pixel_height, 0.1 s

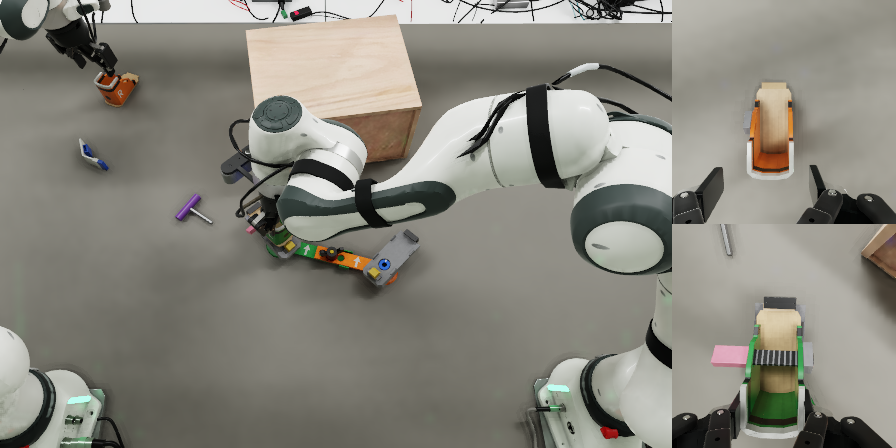R -97 910 397, -8 100 -4, 69 8 72, 49. L -548 913 792, 2 100 6, 94 0 -33, 74. Camera 1028, 2 92 40, 100 -2 0

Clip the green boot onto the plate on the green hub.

R284225119502503502460 L097069114500500500501
